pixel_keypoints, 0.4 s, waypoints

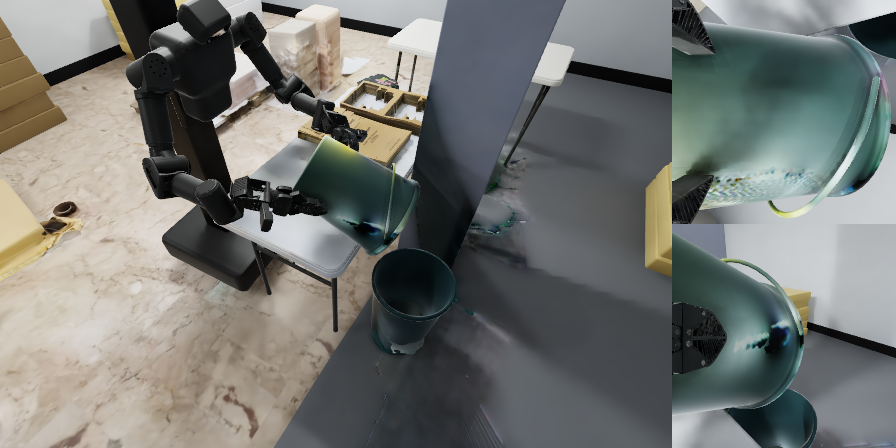R -41 -41 1065, 92 18 35, -37 70 61, 0. L 47 -202 1228, 23 87 -43, 45 -49 -75, 108. Camera 1010, -1 -66 -75

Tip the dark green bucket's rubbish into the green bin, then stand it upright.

R453461516490467520488475520 L502377490517395483501430484
